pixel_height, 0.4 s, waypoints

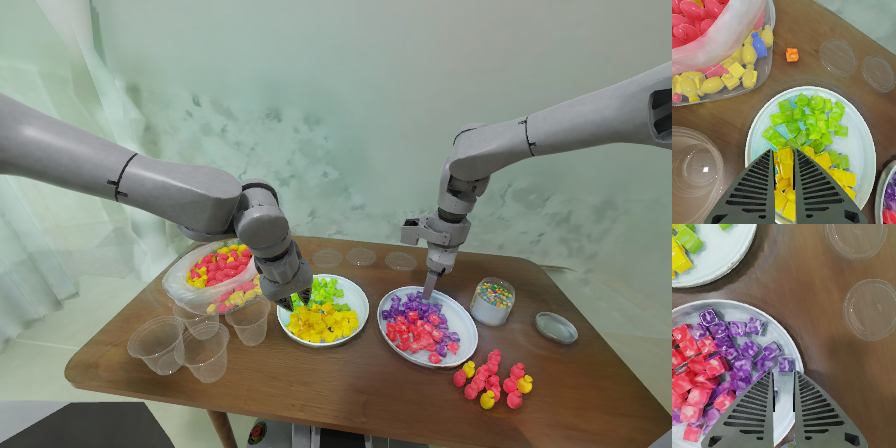R 251 514 534, 0 100 9, 40 -8 91, 26. L -84 495 467, 8 93 36, 92 -21 34, 26. Base. Camera 555, 1 50 86, 100 -2 0

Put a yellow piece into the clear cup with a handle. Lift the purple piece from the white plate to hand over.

R428293032501501499499 L298302057501500500501
